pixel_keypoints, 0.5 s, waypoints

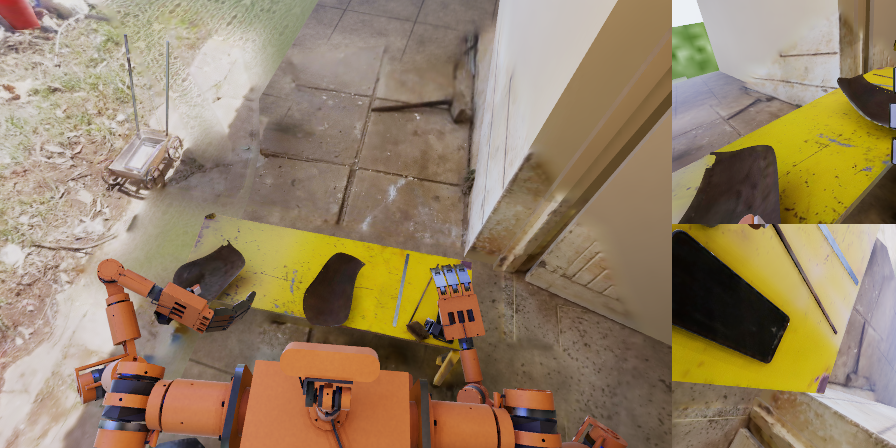R 346 288 1401, 0 39 92, -69 66 -28, 114, tips -129 -30 147, -226 -162 111, -204 -195 108, -176 -221 95. L -411 214 1345, 8 -57 82, 95 -20 -23, 121, tips -132 38 143, -217 178 106, -191 209 105, -161 233 93. Camera 1412, 1 -55 -83

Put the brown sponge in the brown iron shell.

R589641484594629486581685475t500500500i501500500m500500500r500500500 L362640500394593500356603500t500500500i500500500m500500500
